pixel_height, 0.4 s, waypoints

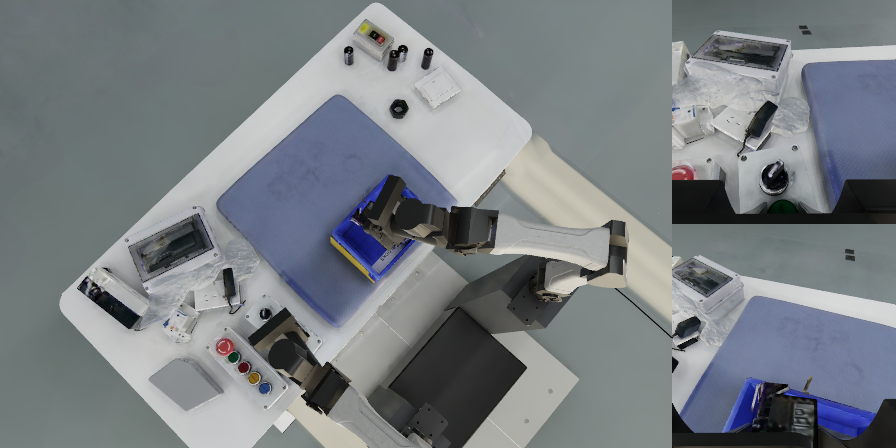R 81 1053 267, -71 59 37, 46 0 89, 52. L -131 1155 59, -53 54 66, 77 -2 64, 25. Camera 1292, 0 97 24, 100 0 0

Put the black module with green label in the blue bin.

R377238176500510502459 L280326086503505504475
